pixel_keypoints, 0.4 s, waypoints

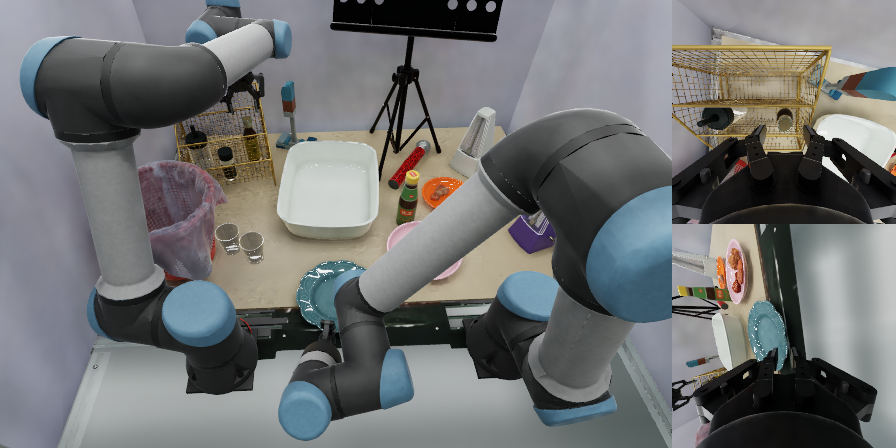R -14 242 861, 11 -8 99, -9 99 9, 22. L -261 -331 1160, 1 67 74, 97 -19 15, 58. Camera 867, -1 -67 -75

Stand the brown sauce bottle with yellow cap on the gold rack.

R485707500494659500492683500 L446270486462331483438331492
